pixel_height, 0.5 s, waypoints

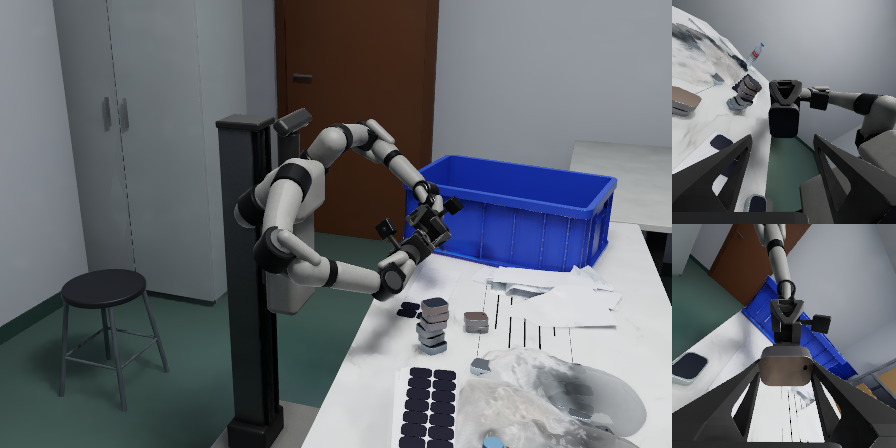R 213 679 1714, 32 0 95, 67 -70 -23, 57. L 238 679 1772, -32 1 -95, -67 -71 22, 75. Base. Camera 871, 0 34 94, 100 0 0

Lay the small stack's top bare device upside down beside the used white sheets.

R417243192500500500459 L420240192499501500499
